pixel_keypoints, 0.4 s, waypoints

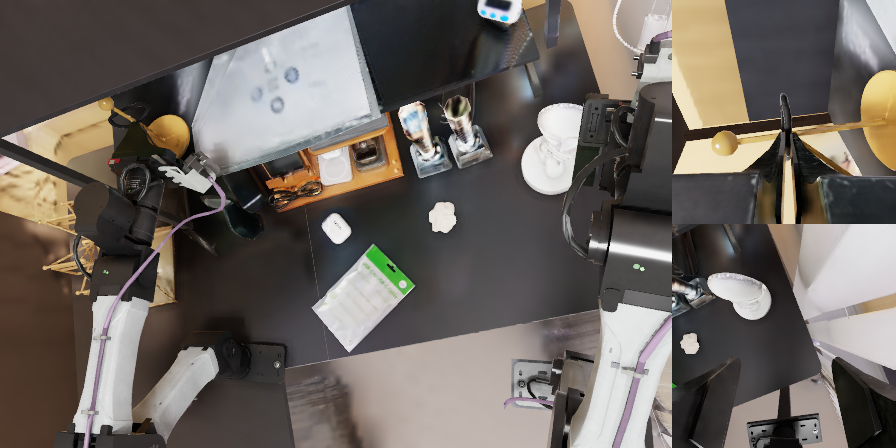R 338 -83 658, 36 -54 76, 93 14 -34, 76. L -317 -152 942, 9 -93 36, 30 37 88, 4. Camera 1083, -31 -23 -92

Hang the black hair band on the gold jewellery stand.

R802473500751385501847398499 L285463494303362487295354491
